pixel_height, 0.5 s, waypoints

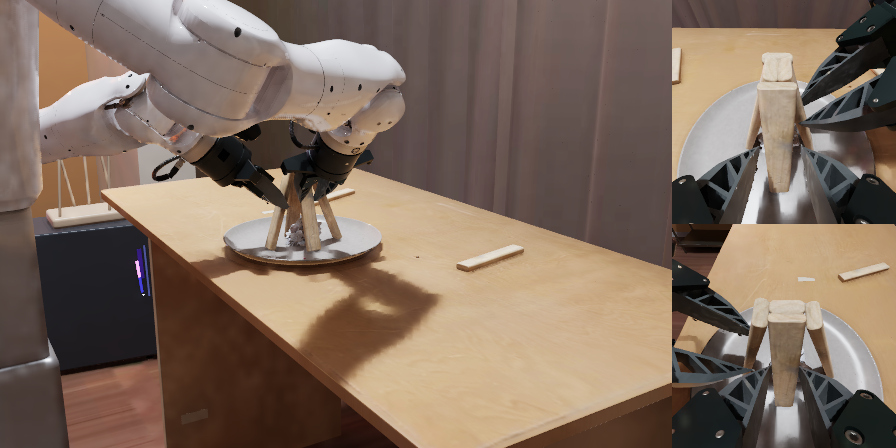R -45 280 1142, -34 73 60, 87 -1 50, 24. L -99 291 1145, 64 67 37, 50 0 -87, 35. Camera 370, 0 27 96, 100 1 0

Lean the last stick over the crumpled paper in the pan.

R311193099500500500513 L261191101500500500501
